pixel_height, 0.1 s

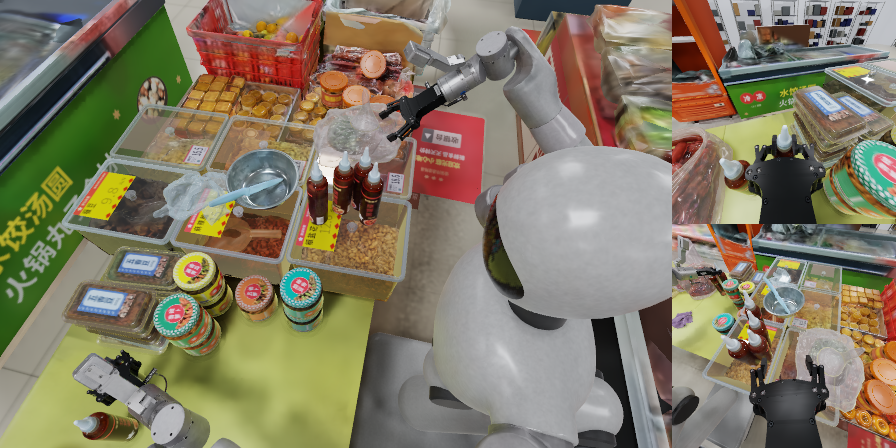R 131 592 667, -80 59 -12, -16 -1 99, 71. L -462 782 155, -83 34 43, 46 1 89, 27. Camera 992, 1 84 55, 100 -1 0

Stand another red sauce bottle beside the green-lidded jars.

L113373180500500500488
